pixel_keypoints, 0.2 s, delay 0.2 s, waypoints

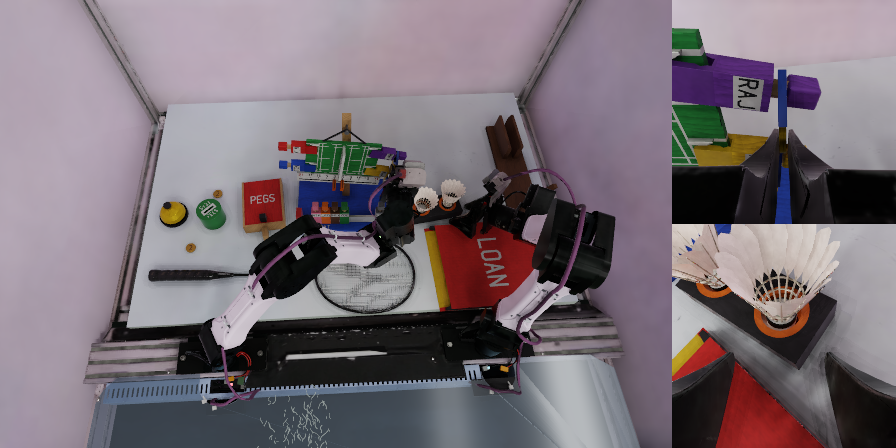R 330 -30 1077, -71 -37 60, 69 -53 49, 70. L 139 -134 977, 2 -93 36, 100 4 6, 4. Camera 978, -2 -47 -88

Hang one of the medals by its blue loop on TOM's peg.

R681515431627488439653460433 L560482469560422497553422497
